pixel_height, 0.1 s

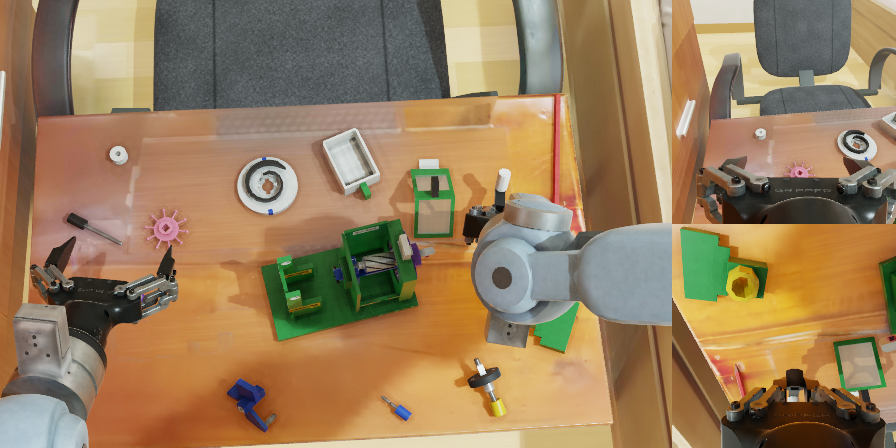R 191 1053 354, 8 87 48, -99 0 15, 19. L -227 968 294, 9 60 79, 99 -2 -10, 104. Camera 1099, 0 95 31, 100 0 0

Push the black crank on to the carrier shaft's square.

R498211052500500500489
